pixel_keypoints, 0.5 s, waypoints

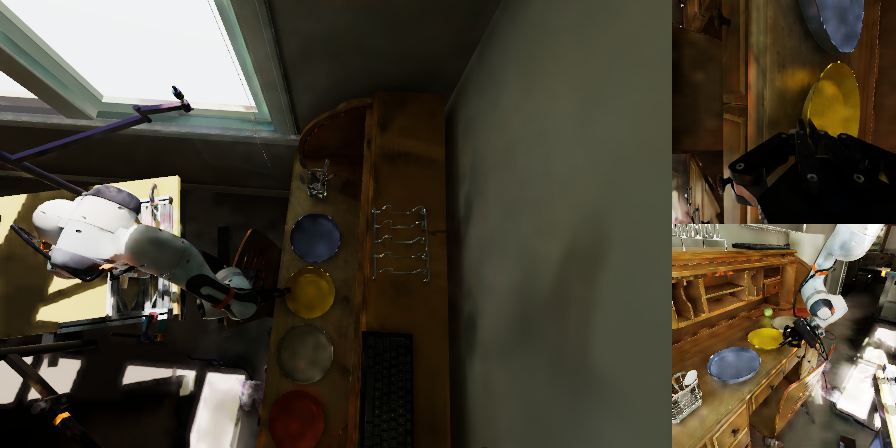R -195 264 1212, 66 -1 75, 74 -14 -66, 3. Camera 1270, 0 -28 -96

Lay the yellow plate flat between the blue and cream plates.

R425607499449599496451599503
